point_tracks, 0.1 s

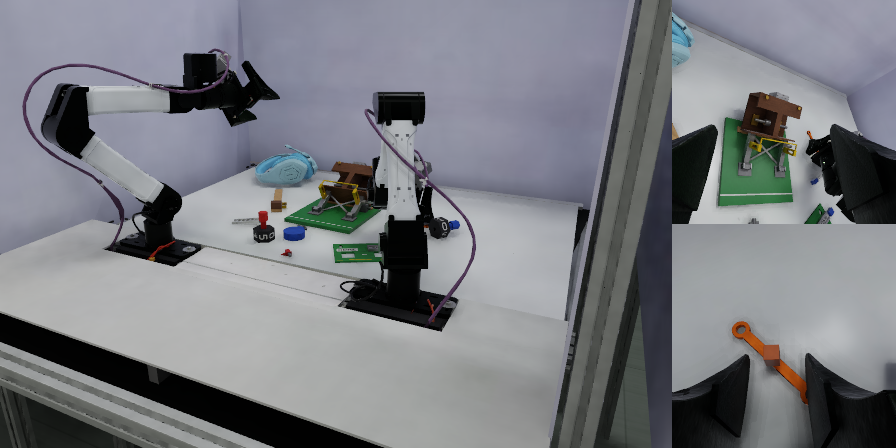R 238 -22 1445, 75 4 66, 63 29 -73, 46. L -191 -310 1395, 58 -25 78, 66 -41 -63, 96. Camera 513, 0 -93 -36
0: (394.5, 213.3, 1.366)
1: (415.6, 212.5, 1.469)
2: (434.0, 219.3, 1.421)
10: (228.4, 108.3, 1.302)
11: (275.6, 91.9, 1.359)
12: (249.9, 116.6, 1.431)

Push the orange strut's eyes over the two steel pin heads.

0: (395.6, 212.8, 1.369)
1: (416.0, 211.0, 1.474)
2: (434.4, 217.8, 1.427)
10: (228.4, 108.3, 1.302)
11: (275.6, 91.8, 1.359)
12: (249.9, 116.6, 1.431)
